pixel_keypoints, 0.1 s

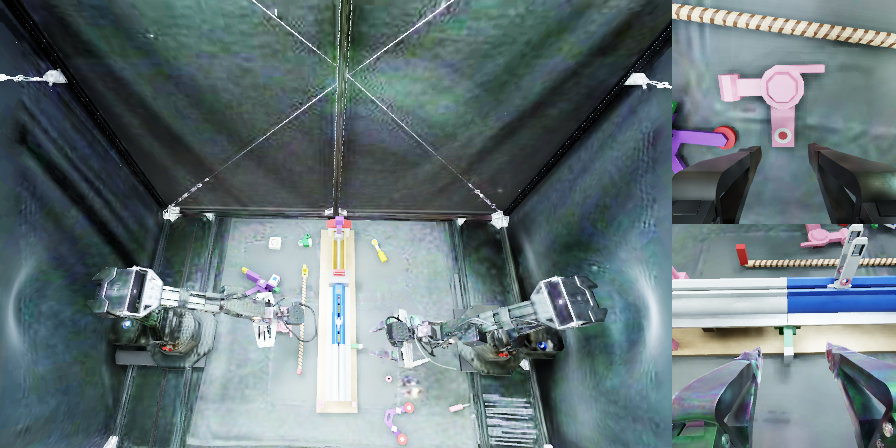R 114 334 1067, -85 25 46, -3 -90 44, 48. L -210 311 1144, -2 43 90, 11 90 -43, 40. Camera 1216, 2 -45 -89

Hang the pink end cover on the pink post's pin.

R580668500541695498539655502 L426642514433671511432637514
